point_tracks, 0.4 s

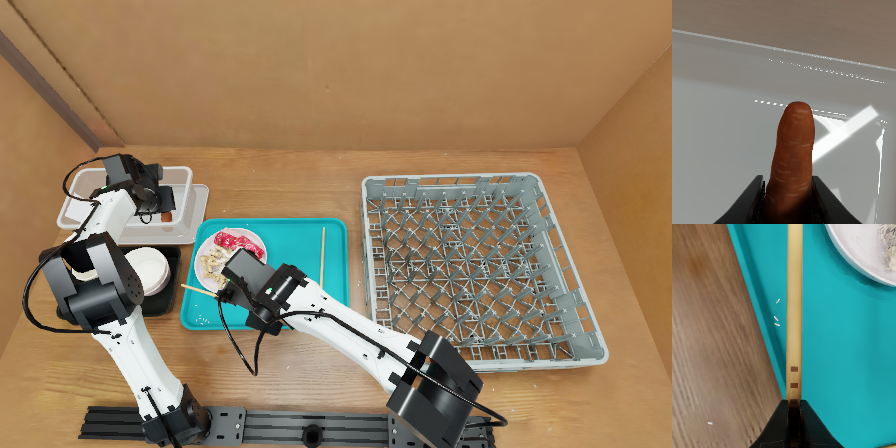R -149 185 708, -31 37 88, 29 -84 45, 6. L -479 -62 932, -8 -4 100, 98 -16 8, 23. Camera 842, 0 -47 -88
0: (274.3, 301.6, 0.603)
1: (263.8, 316.5, 0.703)
2: (268.5, 304.9, 0.714)
10: (144.1, 200.3, 0.812)
11: (173.0, 200.7, 0.933)
12: (157.2, 203.0, 0.930)

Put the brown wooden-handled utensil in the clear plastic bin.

0: (274.4, 301.7, 0.599)
1: (264.0, 315.2, 0.700)
2: (267.6, 306.1, 0.709)
10: (144.2, 200.9, 0.814)
11: (175.2, 200.7, 0.936)
12: (154.9, 203.8, 0.932)
